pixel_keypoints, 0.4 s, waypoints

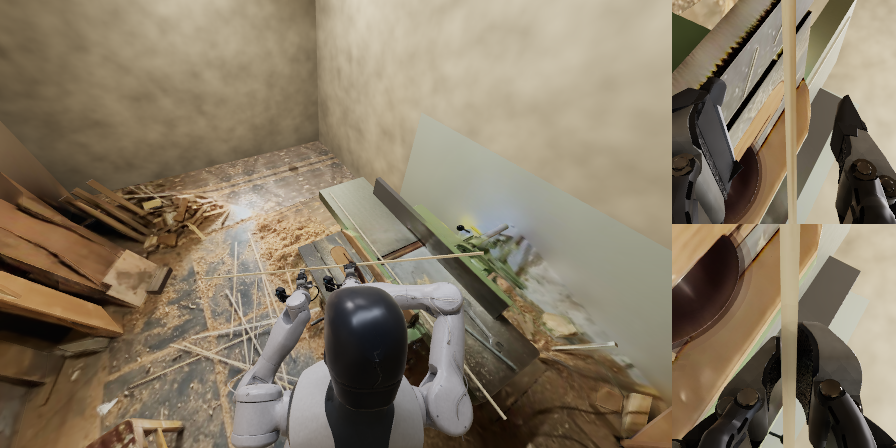R 65 194 1165, 1 -32 95, -23 -92 -31, 9. L -148 244 1187, -4 -32 95, -24 -92 -32, 55. Camera 1113, 2 -69 -72

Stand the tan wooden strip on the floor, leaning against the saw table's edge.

R515584499514565498513561501 L467593522467564521471581518
